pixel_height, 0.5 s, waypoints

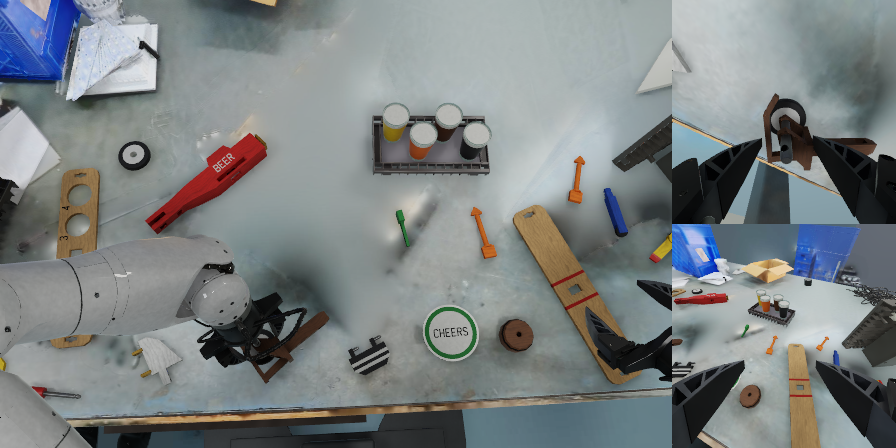R 408 782 160, -34 58 74, 90 -3 44, 89. L -134 966 131, 16 97 -21, 78 1 63, 72. Camera 1026, 0 94 34, 100 0 0

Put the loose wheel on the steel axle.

L251330116499493497501
